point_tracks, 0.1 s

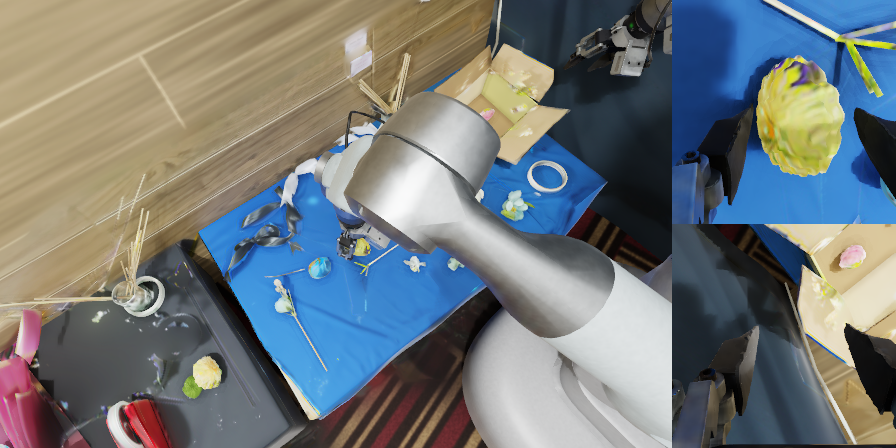R 534 -344 876, -13 11 98, -99 -5 -13, 54. L 47 55 942, 7 44 89, -49 80 -36, 61. Camera 897, -6 -44 -90
0: (625.4, 36.2, 0.758)
1: (594.3, 69.1, 0.881)
2: (563.7, 65.9, 0.872)
10: (354.8, 225.0, 0.834)
11: (347.9, 261.7, 0.927)
12: (364.1, 233.5, 0.956)

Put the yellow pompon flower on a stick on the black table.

0: (625.5, 36.2, 0.758)
1: (594.3, 69.1, 0.881)
2: (563.8, 65.9, 0.872)
10: (355.5, 223.9, 0.835)
11: (352.8, 252.7, 0.935)
12: (360.3, 239.7, 0.949)
